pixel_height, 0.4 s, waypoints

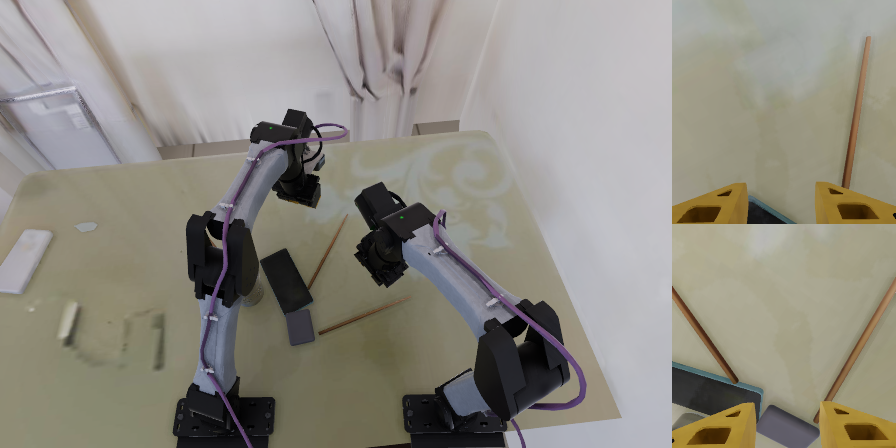R 55 783 356, -19 97 15, 61 23 -76, 24. L -94 798 538, 14 98 11, 93 -9 -36, 26. Camera 915, -2 86 51, 100 2 0

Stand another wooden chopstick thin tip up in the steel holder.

R390284099476516503501 L324206093499503510501
